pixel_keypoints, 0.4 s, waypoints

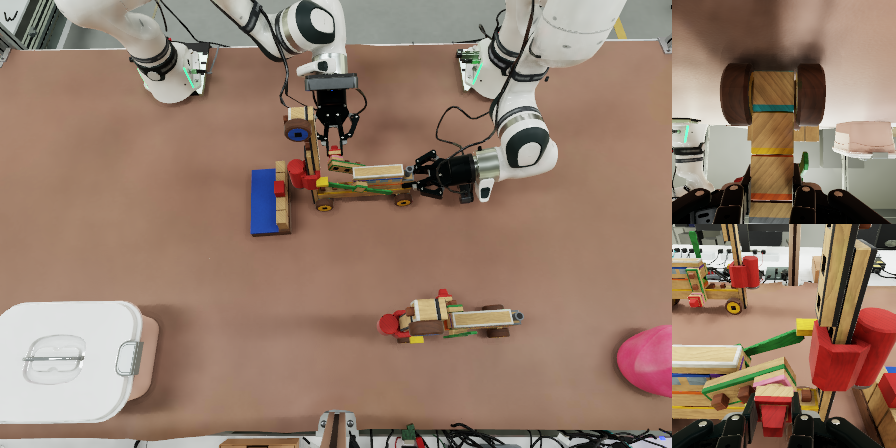R -4 -188 903, 6 98 16, -100 6 -3, 31. L 186 -119 933, -96 14 24, 5 94 -35, 32. Camera 933, -2 -35 -94

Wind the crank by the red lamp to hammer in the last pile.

R493323503499393502492394503 L612422501567440508566430496
